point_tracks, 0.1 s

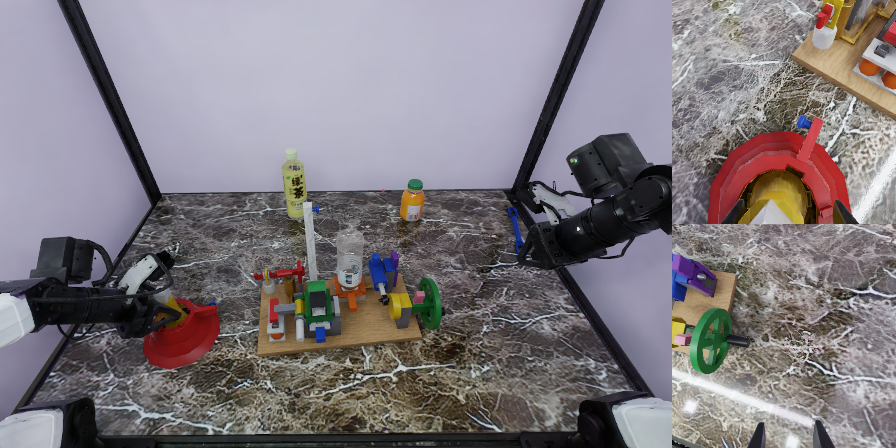R 330 57 587, -20 39 90, 96 -12 27, 26. L -322 161 667, 54 21 81, 68 45 -57, 51. Camera 653, -1 -76 -65
0: (591.8, 230.9, 0.479)
1: (519.5, 259.5, 0.581)
2: (541.6, 255.6, 0.593)
10: (100.3, 306.5, 0.569)
11: (176.3, 318.7, 0.646)
12: (161.3, 296.8, 0.687)

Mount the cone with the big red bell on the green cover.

0: (591.8, 230.7, 0.479)
1: (519.4, 259.3, 0.581)
2: (541.6, 255.5, 0.593)
10: (100.5, 305.3, 0.572)
11: (175.1, 317.1, 0.654)
12: (159.2, 295.8, 0.692)
